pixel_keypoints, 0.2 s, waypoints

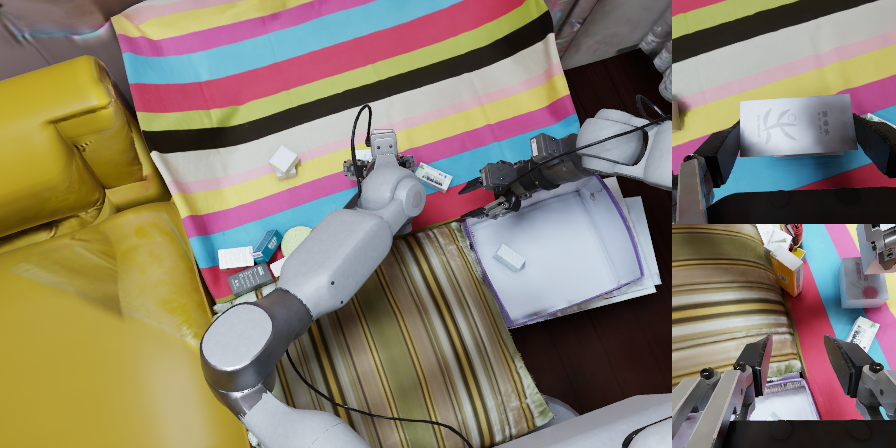R 240 -37 1275, -60 29 75, -6 -95 31, 47. L 79 -125 1353, -3 -25 97, 100 -7 1, 83. Camera 1363, 0 -26 -97

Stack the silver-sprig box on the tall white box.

R678438499630497499624442500 L548422504564403504520409504
